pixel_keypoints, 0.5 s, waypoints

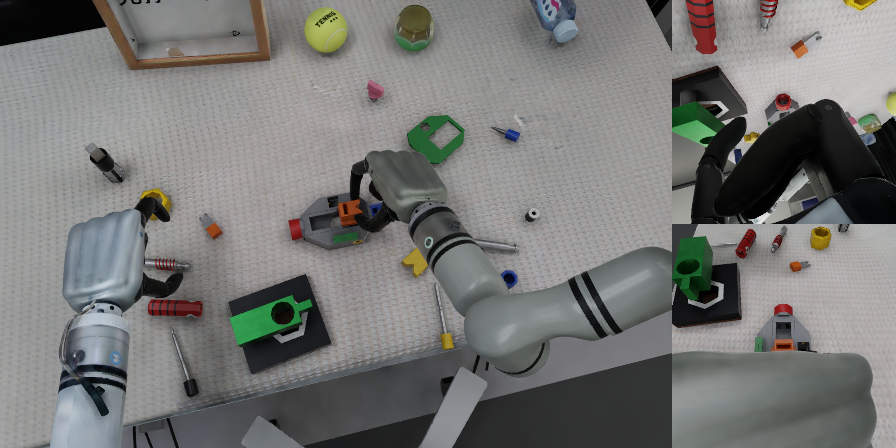R 28 -22 765, -70 36 62, -20 -93 31, 19, tips -15 98 107, -32 116 133, -29 87 77, -41 86 60, -60 81 54. L -200 28 672, 57 -7 82, -20 -98 6, 64, tips 21 84 124, 43 135 141, 36 84 80, 49 85 63, 64 81 53. Camera 770, 0 -32 -95

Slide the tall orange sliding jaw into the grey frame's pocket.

R591422500522486504519465496t500500500 L373485668444466639453531620t498505495i500491499
